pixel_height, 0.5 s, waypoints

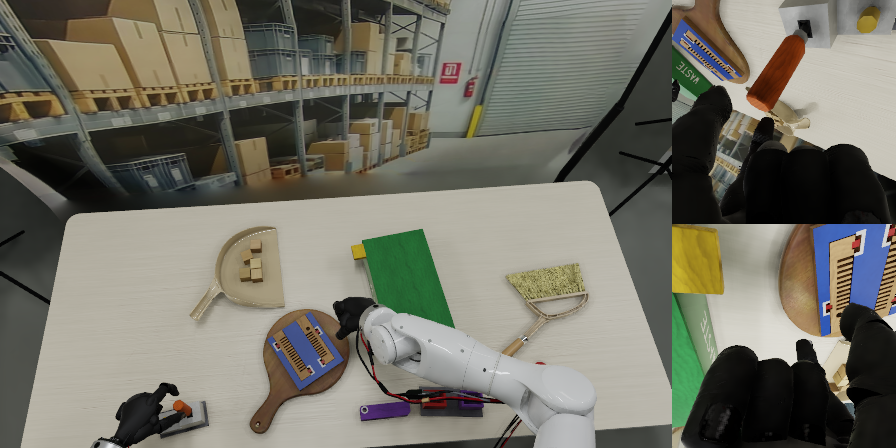R -1 1256 412, -67 72 -19, -7 -31 -95, 39, tips 7 -113 206, 12 -163 200, -3 -123 128, 10 -123 116, 29 -121 107. L -365 1211 223, 79 54 27, -38 9 92, 37, tips -9 121 223, -7 165 205, -14 122 126, 0 125 114, 14 123 106. Camera 1369, -1 87 49, 100 1 0

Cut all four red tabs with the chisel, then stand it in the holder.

R342327113500500500499t500500500i500500500 L182408114500500500503t500500500i500500500
